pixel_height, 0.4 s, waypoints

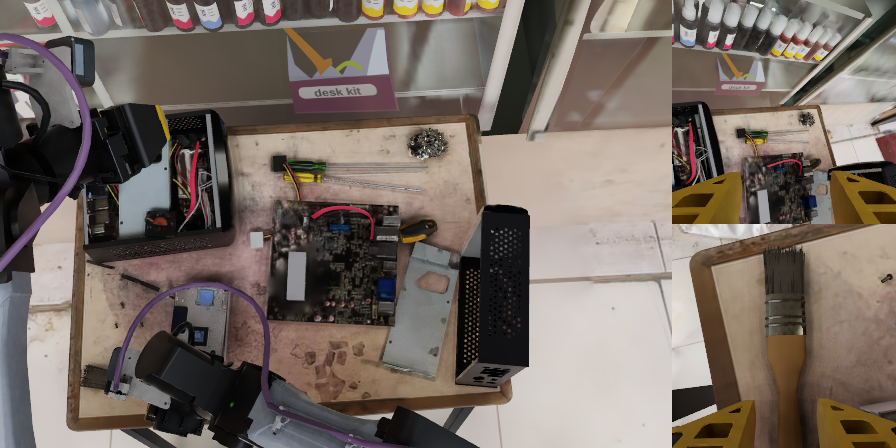R -224 1019 128, -61 78 13, 21 0 98, 26. L -194 702 349, 50 56 66, 83 -53 -17, 41. Camera 1053, 0 95 33, 100 0 0

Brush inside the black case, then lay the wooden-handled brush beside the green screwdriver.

R159391015501499501499 L138121350500500500499
